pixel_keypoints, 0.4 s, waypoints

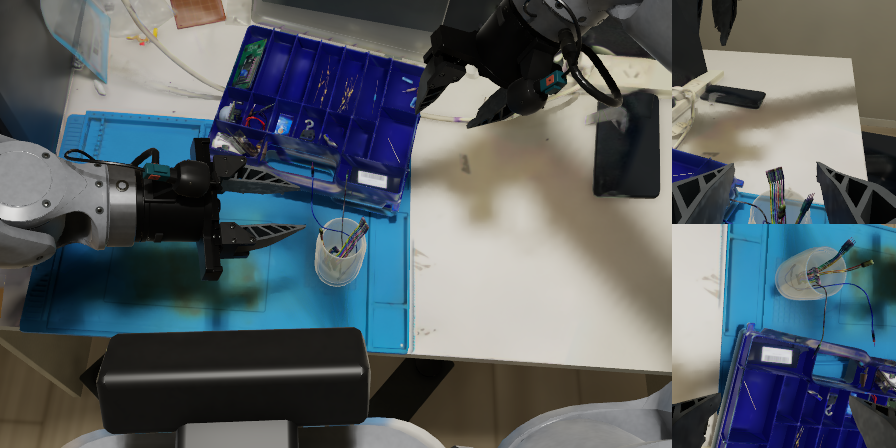R 115 -113 743, -45 46 77, -89 -17 -42, 62. L -46 -13 734, 93 -1 38, 16 91 -39, 41. Camera 846, 7 -40 -91

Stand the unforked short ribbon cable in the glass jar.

R686220500646349502576320499 L317475488443519487435431490
